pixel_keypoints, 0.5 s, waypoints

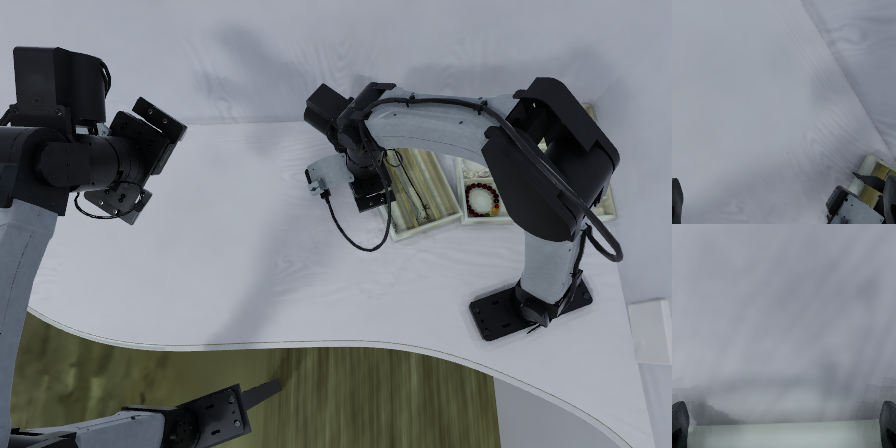R 50 -79 781, 3 26 96, -33 -91 26, 97. L -243 -85 568, 6 -15 99, 54 -83 -16, 98. Camera 749, -5 -28 -96

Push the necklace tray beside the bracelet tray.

R548379504549464506537375503 L272409500346351499304463501
